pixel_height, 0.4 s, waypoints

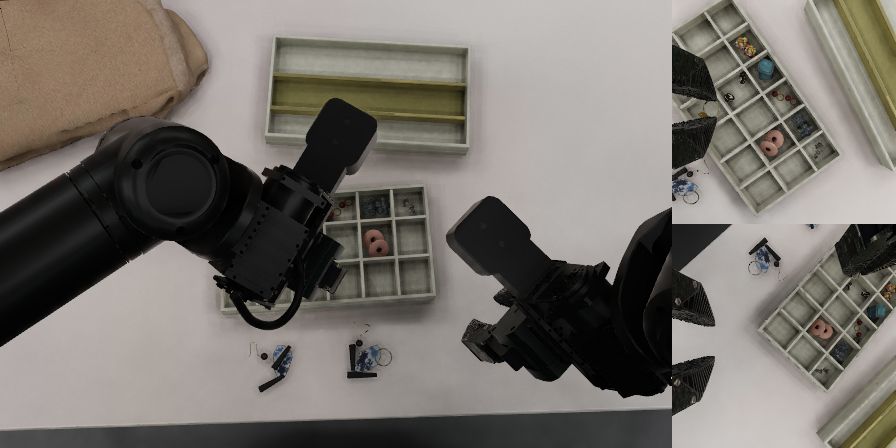R 154 863 142, -18 96 21, 69 -3 72, 29. L -26 879 196, 11 98 14, 86 -2 -52, 16. Camera 943, 0 97 26, 100 0 0

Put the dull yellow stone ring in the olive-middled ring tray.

R458326077497476495501 L302204068510503494493
